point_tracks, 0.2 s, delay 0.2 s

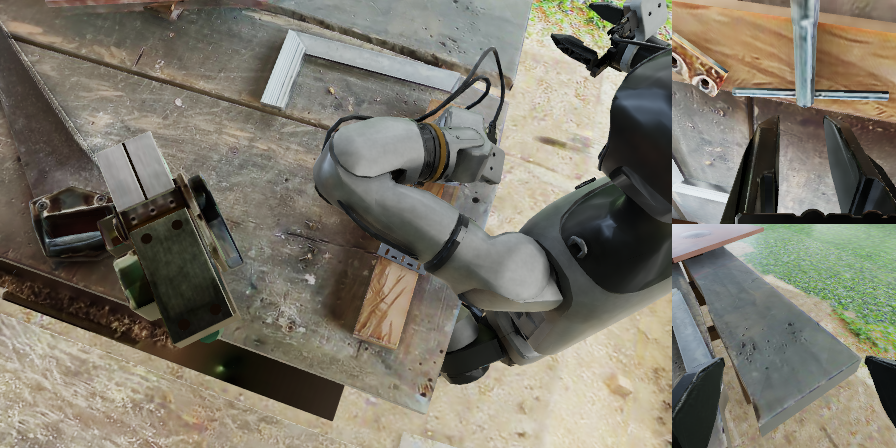R 354 -294 836, -63 -57 52, 75 -61 24, 82. L 125 -85 837, -11 13 99, -23 96 -15, 24. Camera 828, 0 -34 -94
0: (653.0, 58.1, 0.774)
1: (554.6, 41.9, 0.824)
2: (599.8, 5.5, 0.849)
10: (446.3, 144.5, 0.718)
11: (418.4, 180.7, 0.833)
12: (424.6, 152.2, 0.840)

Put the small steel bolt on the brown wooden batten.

0: (653.0, 58.1, 0.774)
1: (554.6, 41.8, 0.824)
2: (599.8, 5.4, 0.848)
10: (354.7, 150.1, 0.723)
11: (344.7, 197.4, 0.831)
12: (358.0, 172.1, 0.843)
